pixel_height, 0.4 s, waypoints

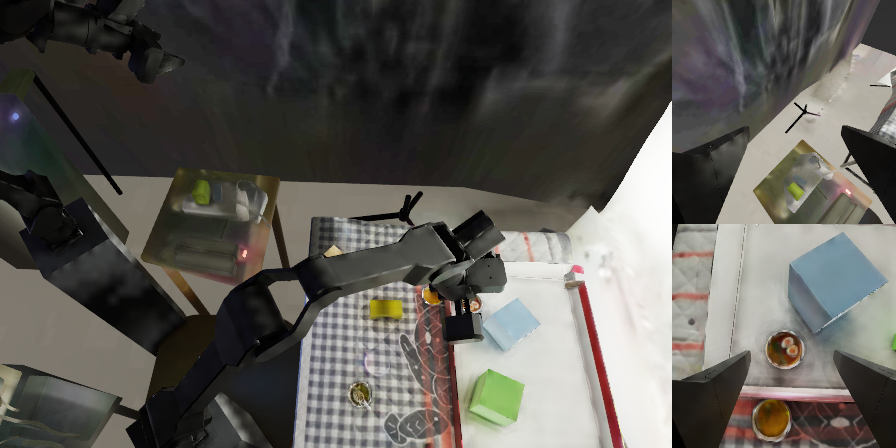R 241 741 285, 51 86 -1, -2 1 -100, 77. L -307 500 672, 60 63 50, 63 1 -78, 86. Camera 790, 0 86 52, 100 0 0

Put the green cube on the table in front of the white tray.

R479364103499543497509
